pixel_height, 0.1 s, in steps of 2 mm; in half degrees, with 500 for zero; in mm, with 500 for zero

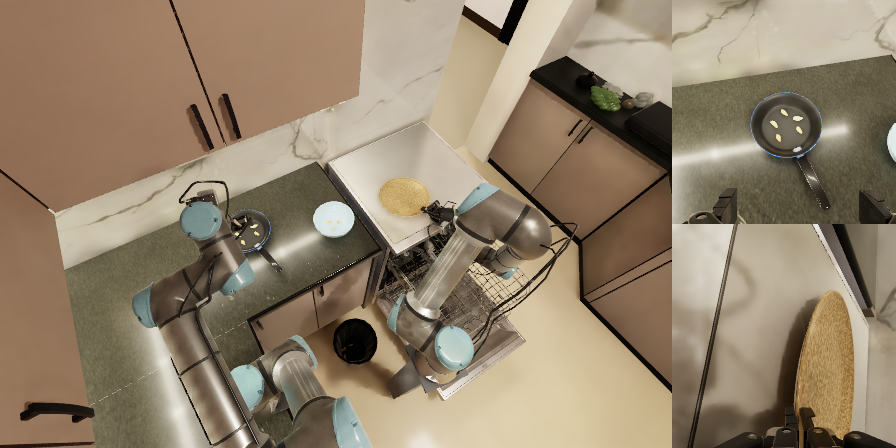R 392 1243 842, -61 51 61, -36 -86 36, 5. L -304 827 491, -13 88 45, 95 -2 31, 88. Camera 1960, 0 85 53, 100 0 0

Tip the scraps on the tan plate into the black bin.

R424210358500500500517
